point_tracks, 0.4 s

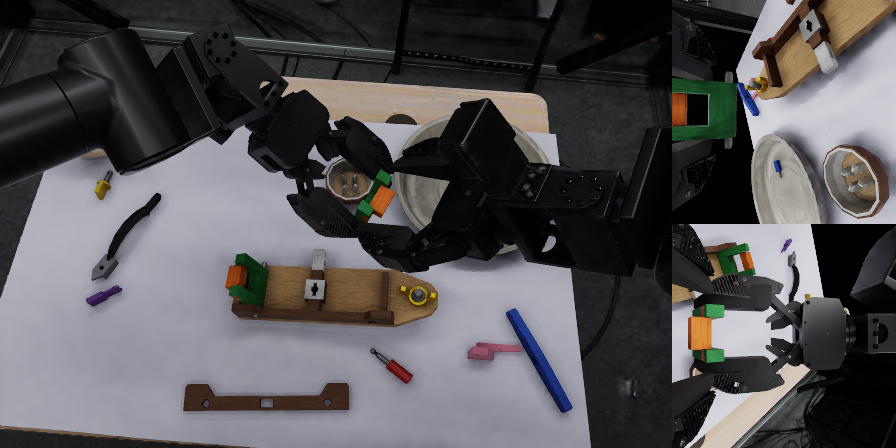R 43 -32 614, -68 -13 73, 49 -82 30, 76. L 44 -21 642, 71 58 40, 49 -82 30, 55. Camera 759, 0 -41 -91
0: (463.8, 207.6, 0.527)
1: (354.1, 230.8, 0.599)
2: (393.5, 162.4, 0.628)
10: (298.3, 141.5, 0.594)
11: (387.6, 180.9, 0.654)
12: (357.8, 232.0, 0.631)

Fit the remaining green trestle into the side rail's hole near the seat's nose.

0: (463.1, 207.2, 0.527)
1: (362.0, 215.1, 0.605)
2: (384.8, 175.7, 0.622)
10: (298.4, 141.5, 0.594)
11: (379.7, 194.5, 0.648)
12: (366.2, 217.7, 0.637)
